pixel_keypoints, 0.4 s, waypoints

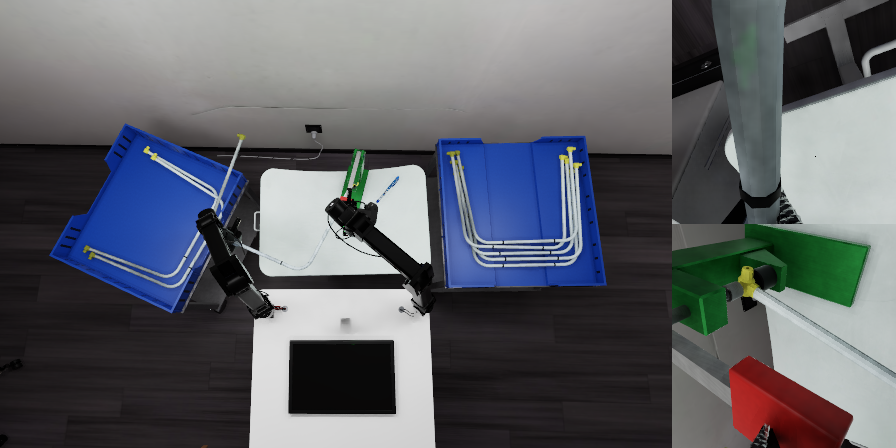R 32 -66 1464, -7 -37 93, -11 93 36, 0. L -380 79 1594, 25 29 92, 40 -90 18, 13. Camera 1712, -2 -20 -98

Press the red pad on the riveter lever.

R511497538508475535508482535 L389518504405526503403534505
